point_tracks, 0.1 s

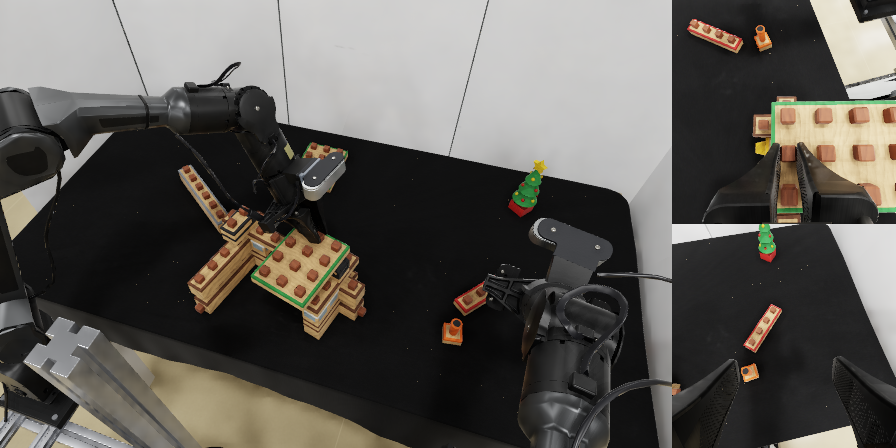R 262 94 585, 31 2 95, 88 36 -29, 79. L -30 12 711, 41 76 50, -54 65 -54, 13. Camera 736, 0 -63 -77
0: (554.5, 313.4, 0.471)
1: (502.6, 282.3, 0.599)
2: (581.0, 314.0, 0.570)
10: (279.8, 168.4, 0.651)
11: (310.4, 239.1, 0.702)
12: (322.4, 225.1, 0.720)

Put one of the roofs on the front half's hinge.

0: (554.6, 313.3, 0.471)
1: (502.3, 282.3, 0.600)
2: (581.4, 314.2, 0.570)
10: (280.2, 170.4, 0.654)
11: (312.9, 237.9, 0.709)
12: (320.1, 229.5, 0.719)
